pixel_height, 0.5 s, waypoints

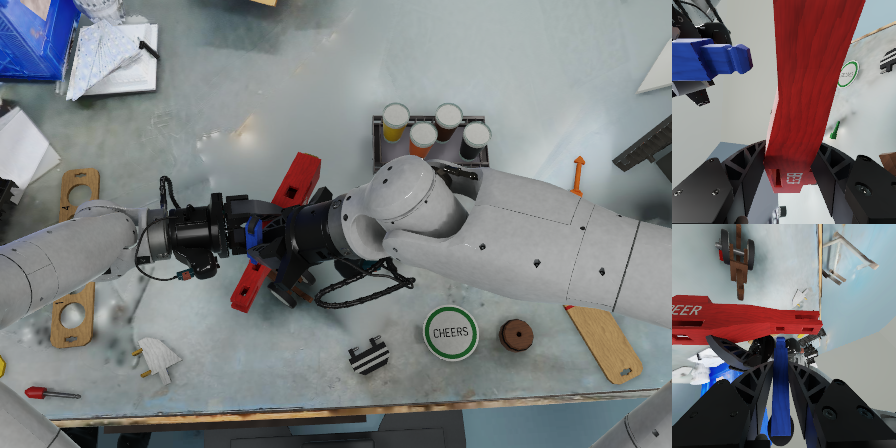R -103 687 225, -73 68 7, -32 -26 -91, 15. L -84 780 288, 98 13 16, -9 96 -25, 46. Camera 1026, 0 94 34, 100 0 0

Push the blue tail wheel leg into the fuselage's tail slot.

R258245333500500500485 L281222247500500500454
